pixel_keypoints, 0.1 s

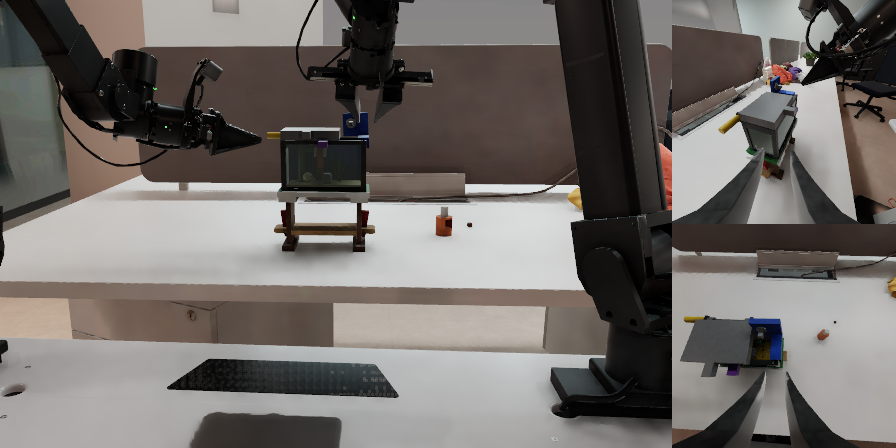R 46 -161 889, -1 54 84, 100 6 -3, 21. L -129 -129 901, 93 10 34, 31 24 -92, 29. Camera 264, 0 -97 -23

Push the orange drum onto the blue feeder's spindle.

R564227496541322495564337485 L333353500418374498412369502
